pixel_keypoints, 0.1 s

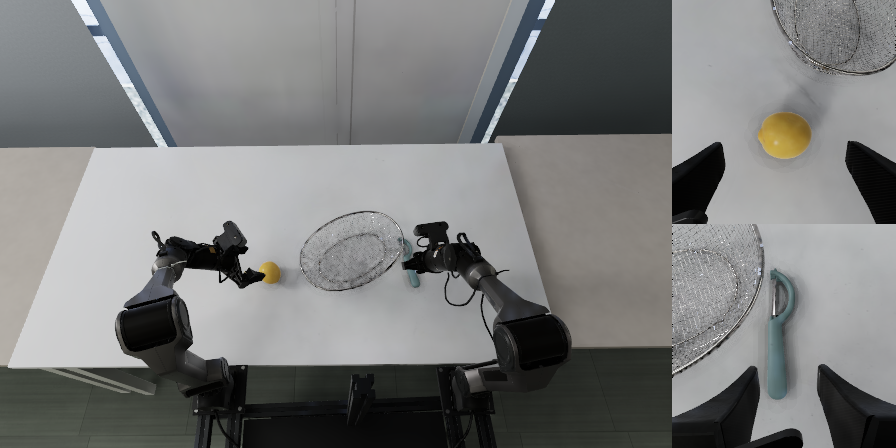R 235 99 1053, -14 14 98, 98 -15 16, 45. L -222 103 1038, 57 17 80, 54 65 -53, 95. Camera 1058, -1 -51 -86

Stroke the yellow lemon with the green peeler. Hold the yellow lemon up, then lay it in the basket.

R603546509575556508595550507 L378547509424580505409536504
